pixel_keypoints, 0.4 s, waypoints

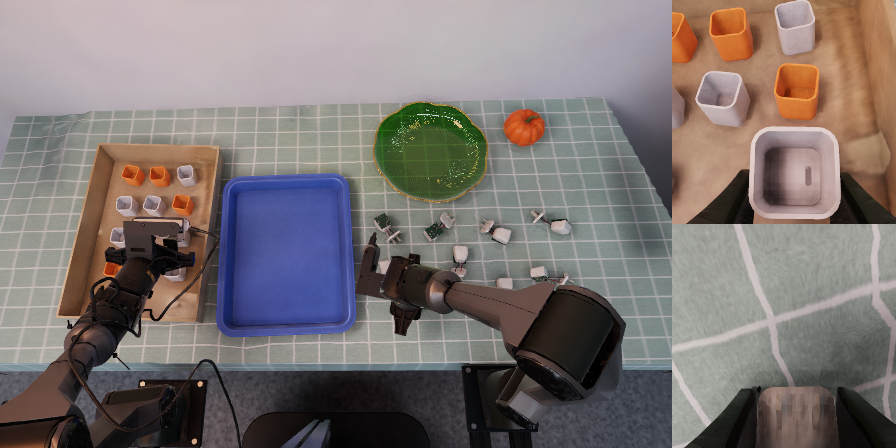R 141 144 885, 20 28 94, 22 -95 23, 29. L -320 25 849, -4 -43 90, 99 7 8, 31. Camera 900, 0 -36 -93

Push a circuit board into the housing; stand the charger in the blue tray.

R570576429562607441565592436 L339609477381546463371538467
